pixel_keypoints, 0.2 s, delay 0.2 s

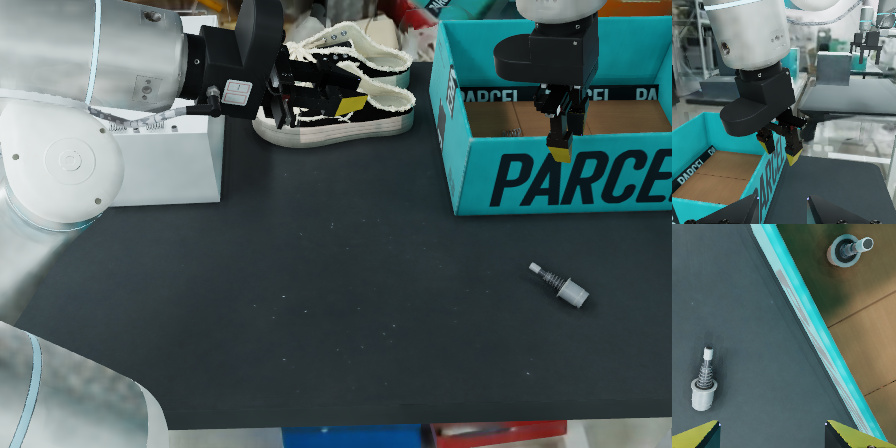R 300 -104 923, 24 73 64, 48 -67 57, 50. L 18 -140 776, 91 7 40, 23 73 -64, 24. Camera 813, 1 -66 -75

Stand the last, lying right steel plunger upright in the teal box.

R722389507718534495746483493 L410282500521324502512290498
